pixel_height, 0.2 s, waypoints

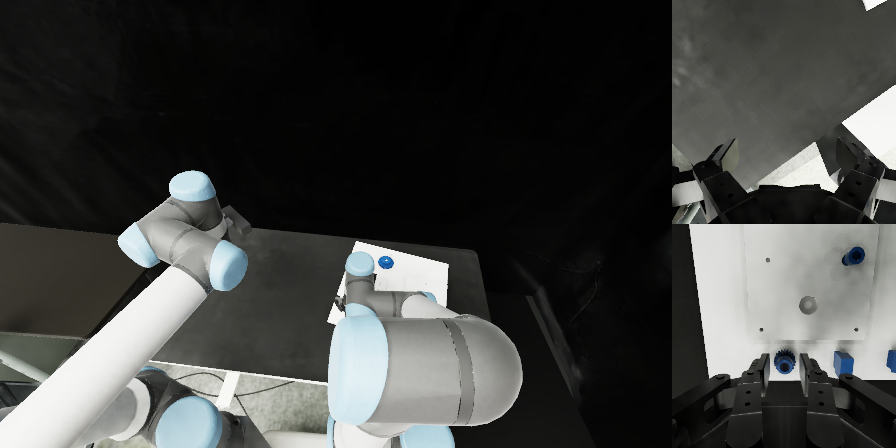R 83 923 485, 0 100 0, 95 0 -30, 27. L -273 657 472, 0 100 3, 71 2 -70, 85. Camera 964, 2 71 70, 100 -3 0

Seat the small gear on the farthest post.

R353317038500500500501 L226270307
